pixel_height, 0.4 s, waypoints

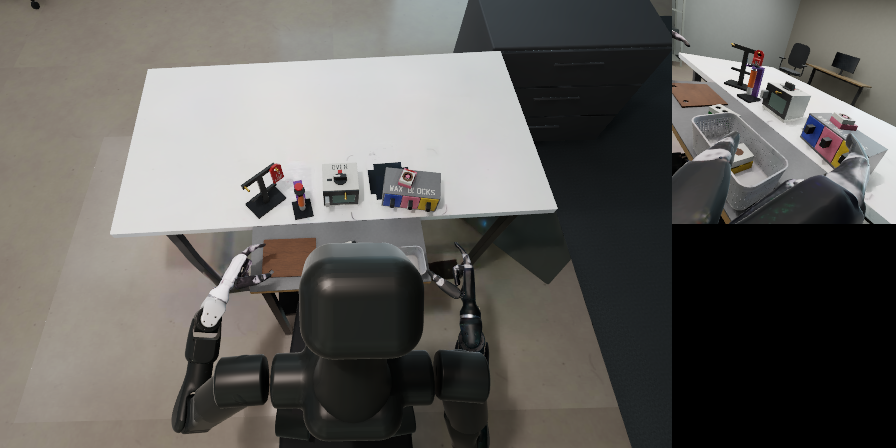R 277 1021 419, -73 1 69, 65 -30 69, 92, tips 1 72 171, 2 176 175, -12 94 122, -29 102 125, -45 106 121. L -217 1050 430, 92 31 25, -14 -33 93, 72, tips -4 89 160, -4 181 159, 11 110 106, 31 106 108, 49 108 108. Camera 1174, -1 89 46, 100 1 0

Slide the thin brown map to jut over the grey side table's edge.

L274256108486535545498
